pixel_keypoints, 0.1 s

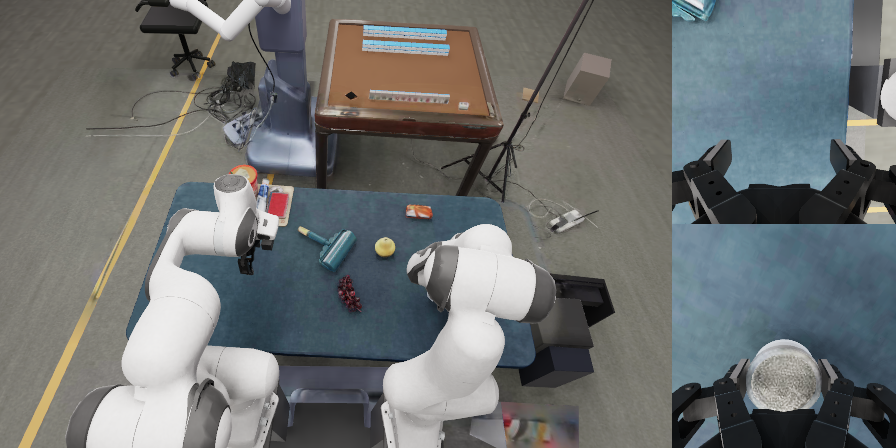R 359 235 1302, -2 57 82, 45 74 -50, 58. L -240 101 1075, -3 58 81, -9 81 -58, 85. Camera 1255, 2 -57 -82

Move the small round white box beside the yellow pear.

R595567510585584502591597517
